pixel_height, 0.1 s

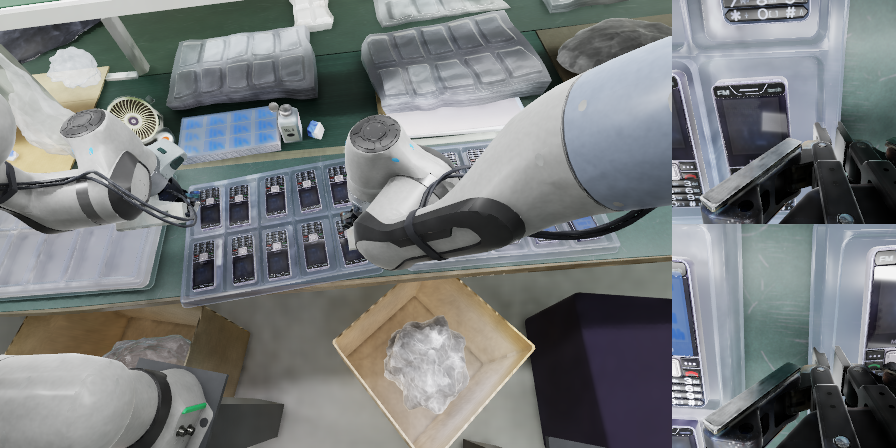R 19 688 354, -1 100 9, -99 0 -14, 10. L -425 687 408, -1 100 8, -99 0 -14, 10. Camera 705, -8 88 47, 100 9 0

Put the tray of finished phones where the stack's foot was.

R370228018500499500514 L189216020500499500515
